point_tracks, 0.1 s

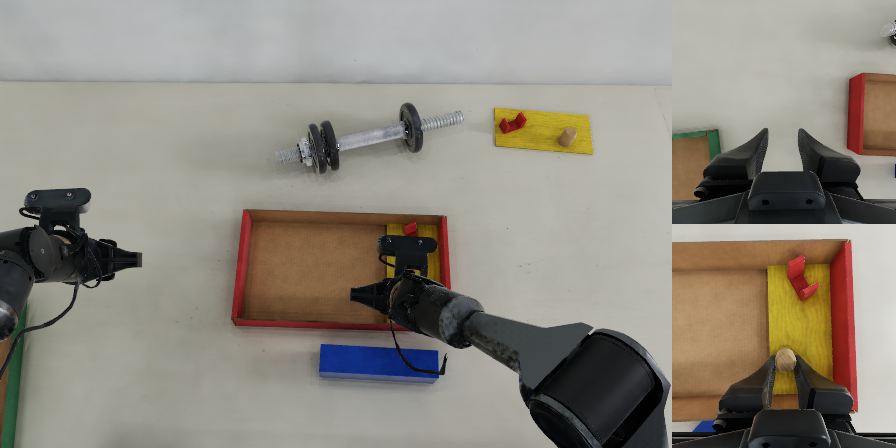R 106 116 912, 3 9 100, 100 7 -3, 24. L -342 52 816, 0 7 100, 100 1 0, 39. Camera 909, 1 -42 -91
0: (409.3, 298.5, 0.793)
1: (388.1, 294.6, 0.913)
2: (415.4, 296.5, 0.912)
10: (58.9, 258.6, 0.696)
11: (119.9, 259.9, 0.816)
12: (78.8, 259.6, 0.816)

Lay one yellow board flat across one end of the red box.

0: (412.1, 301.9, 0.795)
1: (397.3, 298.1, 0.914)
2: (409.7, 298.9, 0.914)
10: (58.9, 258.6, 0.696)
11: (120.0, 259.9, 0.816)
12: (78.8, 259.7, 0.816)
